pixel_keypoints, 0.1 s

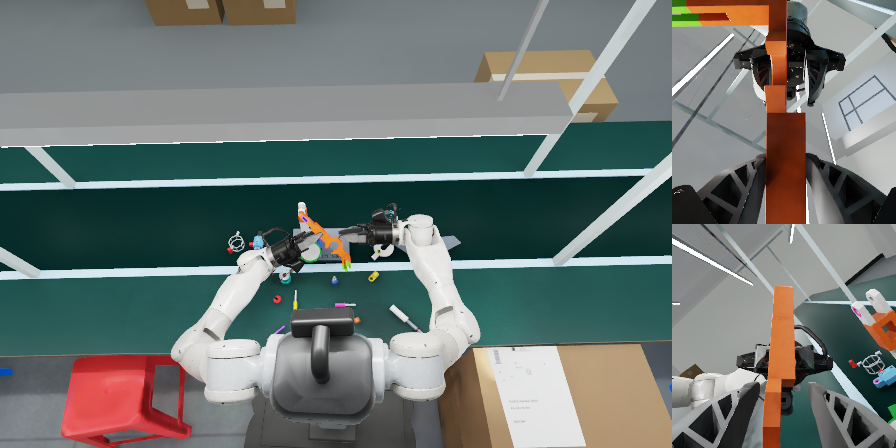R 20 40 1227, -100 3 -1, -2 -34 94, 37. L -56 28 1223, 87 -46 -16, 1 -32 95, 24. Camera 1395, -1 -50 -86

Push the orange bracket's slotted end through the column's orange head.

R548525481510535475509520491 L451538500483512491482515509
